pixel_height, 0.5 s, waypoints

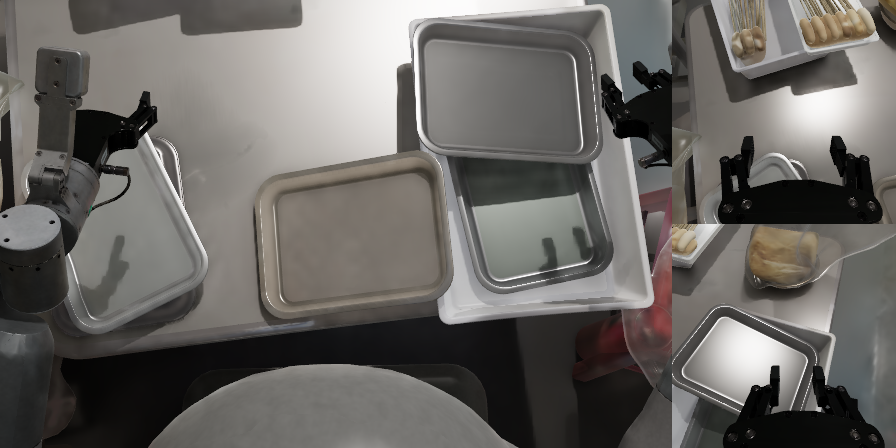R 313 964 355, -30 55 78, 93 -3 38, 30. L -246 974 338, 9 60 79, 99 2 -12, 69. Camera 1200, 0 98 20, 100 0 0

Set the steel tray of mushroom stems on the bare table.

R592054236531443473495
